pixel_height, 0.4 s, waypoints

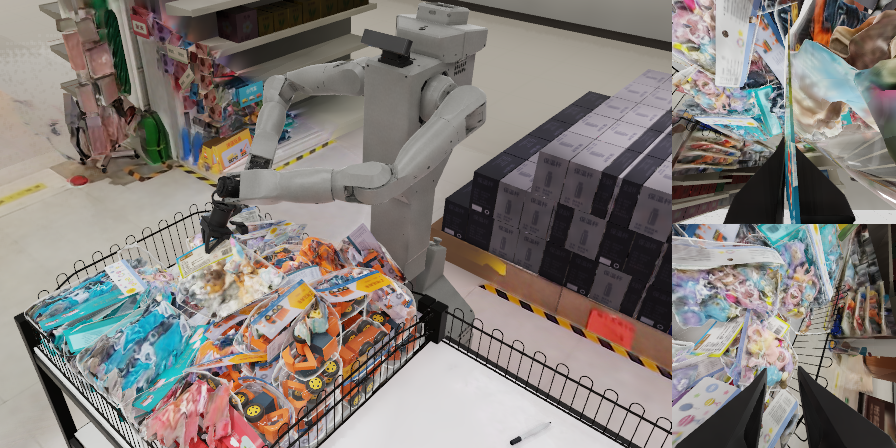R -410 1187 1782, -61 71 -36, -79 -60 16, 35. L -395 1096 1460, -37 88 -30, 54 -6 -84, 2. Camera 1482, 0 56 83, 100 0 0

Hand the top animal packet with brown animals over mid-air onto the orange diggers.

R224217291501500499501 L208252387496497500498
